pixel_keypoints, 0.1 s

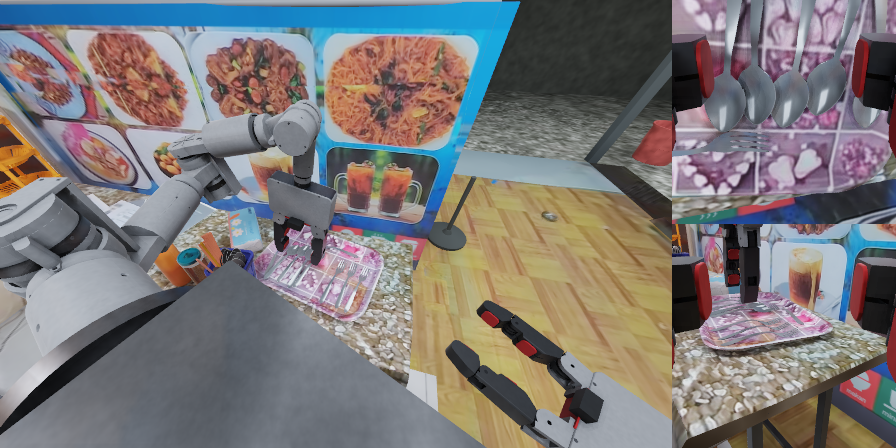R 286 220 478, -64 -53 56, 77 -44 46, 106. L -125 95 775, -15 68 72, -91 -37 17, 106. Base. Head 35 43. Camera 665, 0 -73 -68

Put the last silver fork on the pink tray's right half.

R700735500620688500650629500 L473495500452530479490537512 B500500501 E500500
